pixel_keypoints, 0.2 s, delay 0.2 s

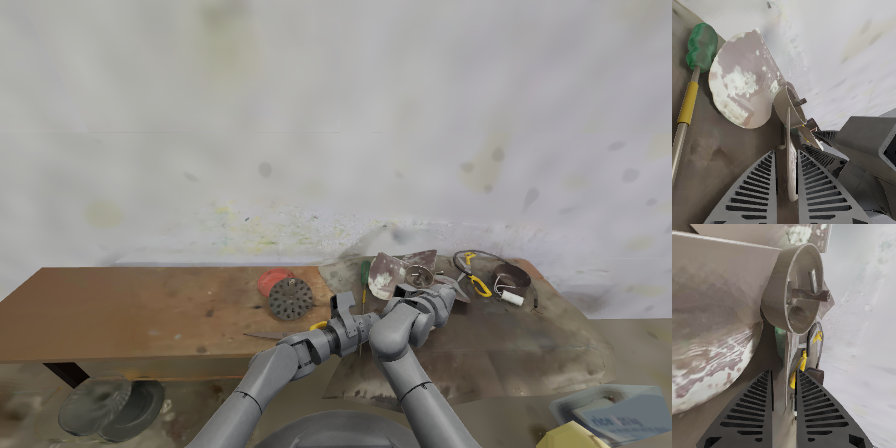R 338 215 801, 60 7 80, 27 -96 -12, 29. L 184 245 777, 82 -11 57, 46 -48 -75, 25. Base. Camera 690, 1 -81 -58

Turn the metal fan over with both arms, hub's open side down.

R602618505611622505617595504 L534646505571624500559630508 B500500500
